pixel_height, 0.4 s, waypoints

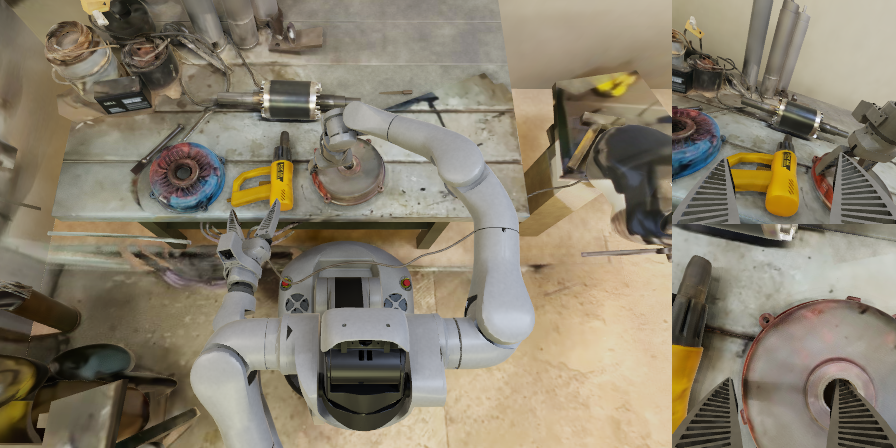R -16 1232 589, -8 98 16, 98 5 21, 112. L -209 1071 395, 1 35 94, 94 -33 11, 119. Camera 1283, 0 95 31, 100 0 0

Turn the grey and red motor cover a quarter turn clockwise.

R330165091500500500508 L255209211500500500499
